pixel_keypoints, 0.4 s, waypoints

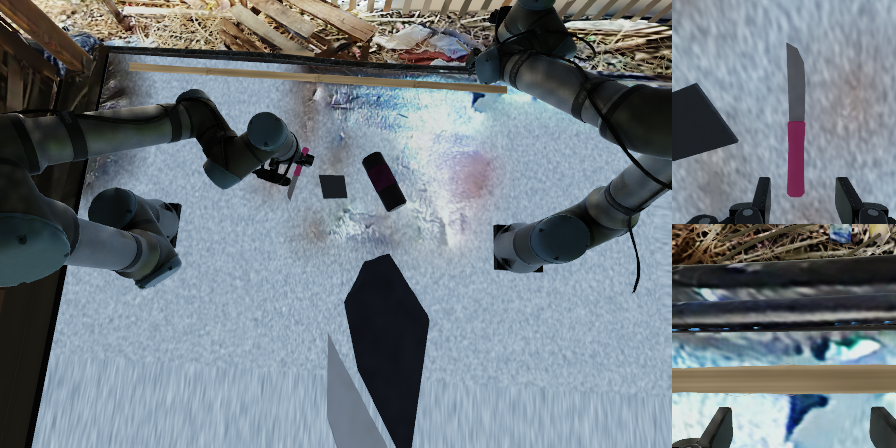R 459 -463 1134, 0 18 98, 100 7 -1, 87. L -121 -183 1045, 5 3 100, -95 -31 5, 46. Camera 1109, 0 -18 -98

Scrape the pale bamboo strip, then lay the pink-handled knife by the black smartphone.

done
